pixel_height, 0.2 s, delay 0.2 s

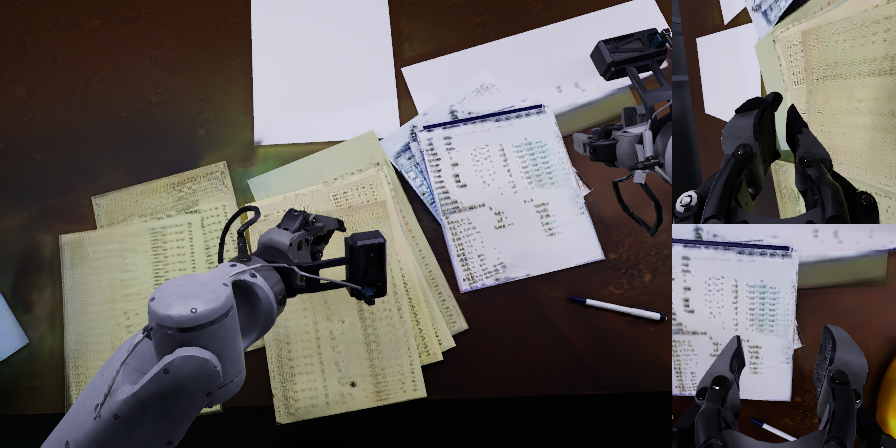R 328 699 311, -15 85 50, 96 2 27, 59. L -15 716 197, 45 66 61, 6 65 -75, 3. Camera 834, 0 96 27, 100 0 0

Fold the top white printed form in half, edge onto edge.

R598146110487503494489 L409264079506534523497
